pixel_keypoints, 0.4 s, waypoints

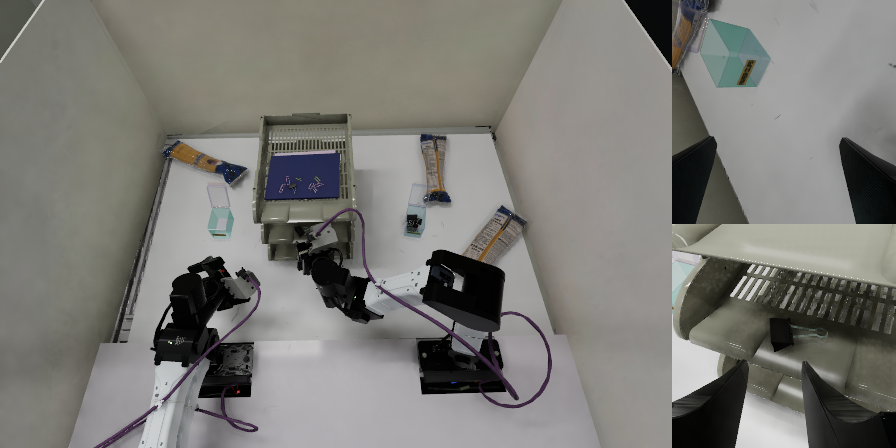R -77 45 918, -41 -73 55, 91 -29 30, 36. L -299 122 949, 20 -51 83, 43 81 39, 85. Camera 968, -1 -50 -86

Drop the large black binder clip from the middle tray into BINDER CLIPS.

R487584498457530494481520498 L361619500396593500373547500
